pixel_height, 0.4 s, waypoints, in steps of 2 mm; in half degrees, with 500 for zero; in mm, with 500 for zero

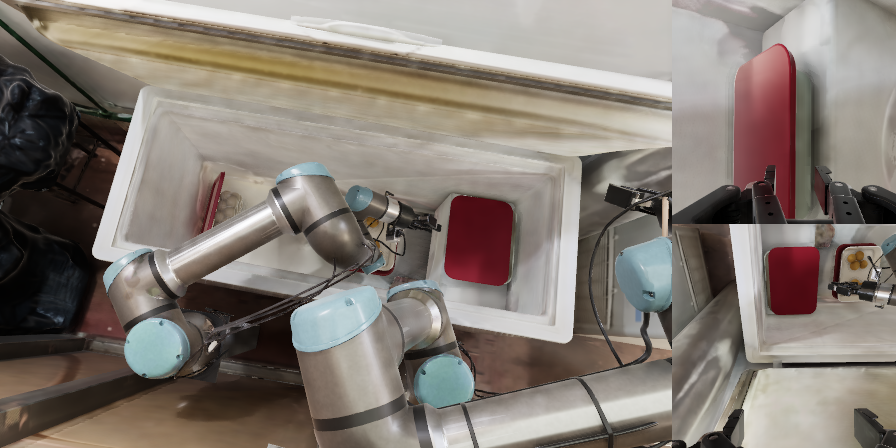R 500 701 204, 8 88 46, -98 0 18, 87. L 312 1376 288, 83 53 -18, -52 85 8, 36. Camera 1748, 0 98 21, 100 0 0

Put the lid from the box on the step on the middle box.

L448235171500500500501
